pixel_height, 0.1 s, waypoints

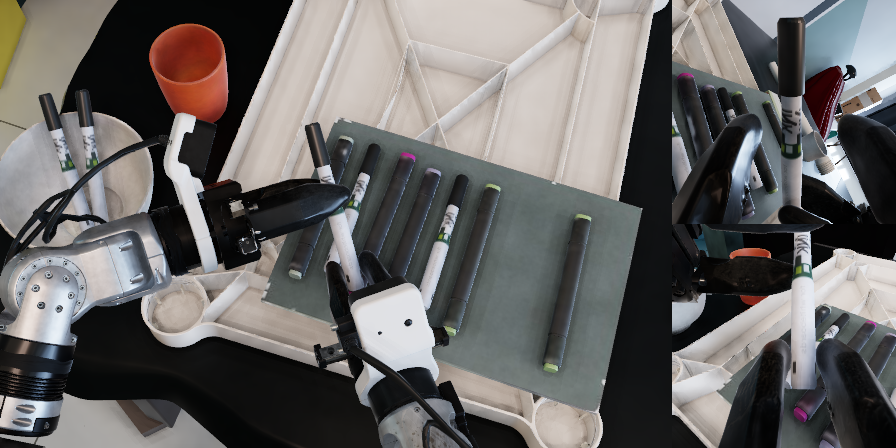R 13 607 246, -31 21 93, 95 0 32, 13. L -10 570 295, 93 8 37, 27 -82 -51, 41. Camera 733, 0 90 43, 100 0 0

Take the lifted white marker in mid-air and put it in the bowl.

R351268131501500500487 L333197161499501500501
